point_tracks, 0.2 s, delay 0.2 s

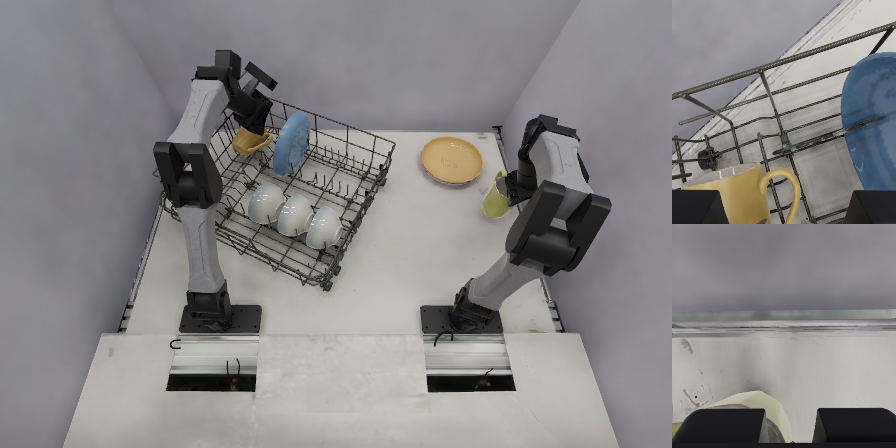R 463 -56 858, 43 45 78, -1 87 -49, 4. L -231 -276 958, 36 3 93, 71 64 -29, 25. Camera 855, 0 -49 -87
0: (510.4, 177.4, 0.764)
1: (509.5, 199.0, 0.864)
2: (511.8, 206.6, 0.852)
10: (231.1, 116.9, 0.846)
11: (262.7, 134.9, 0.951)
12: (253.0, 126.5, 0.964)

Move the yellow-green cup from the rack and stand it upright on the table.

0: (511.5, 176.1, 0.761)
1: (510.8, 198.0, 0.860)
2: (512.7, 204.4, 0.851)
10: (232.2, 122.3, 0.856)
11: (263.3, 142.1, 0.960)
12: (253.9, 134.1, 0.975)
